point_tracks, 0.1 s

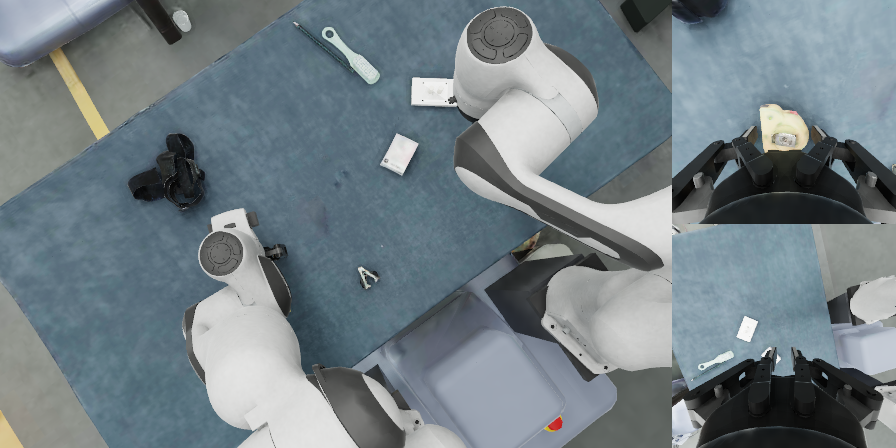R 233 -170 939, 17 11 98, 36 92 -16, 24. L -170 79 1193, 2 10 99, 96 -28 1, 85. Camera 1212, -1 -11 -99
0: (482.8, 97.3, 0.822)
1: (471.4, 109.3, 0.943)
2: (482.0, 132.9, 0.936)
10: (245.1, 259.2, 1.074)
11: (279.1, 254.5, 1.194)
12: (231.2, 268.7, 1.192)

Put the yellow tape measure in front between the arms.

0: (482.8, 97.4, 0.822)
1: (471.4, 109.3, 0.943)
2: (482.1, 133.1, 0.936)
10: (245.4, 259.9, 1.073)
11: (278.6, 255.4, 1.193)
12: (232.4, 269.1, 1.192)
